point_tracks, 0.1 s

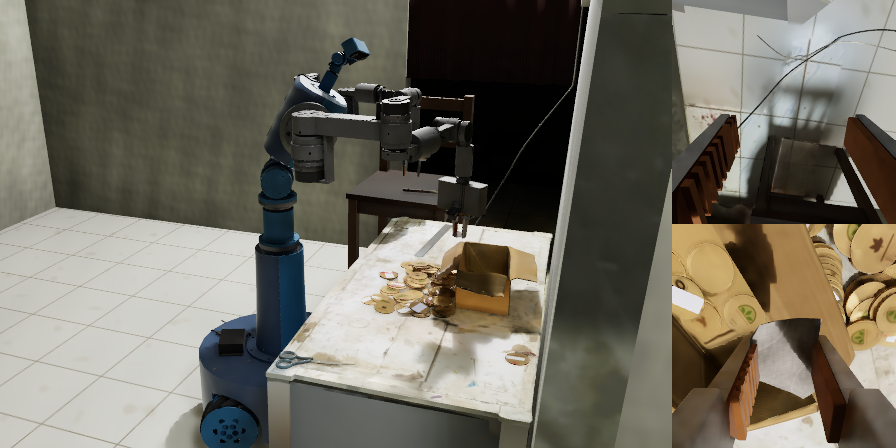R 352 24 1911, 0 94 34, -76 -22 62, 22. L 288 -196 2560, 0 94 34, -98 -7 20, 47. Base. Head -23 60. Camera 841, 0 -94 -34
0: (462.1, 192.3, 1.870)
1: (466.0, 234.2, 1.898)
2: (453.2, 230.8, 1.924)
10: (412.5, 141.7, 2.519)
11: (402.6, 172.1, 2.567)
12: (420.2, 173.1, 2.553)
base: (0.000, 0.000, 0.000)
head: (-0.404, 1.051)

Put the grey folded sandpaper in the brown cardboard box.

0: (470.3, 193.2, 1.861)
1: (472.3, 235.5, 1.887)
2: (462.9, 231.7, 1.916)
10: (412.5, 141.7, 2.519)
11: (402.7, 172.1, 2.567)
12: (420.0, 173.1, 2.553)
base: (0.000, 0.000, -0.001)
head: (-0.402, 1.049)
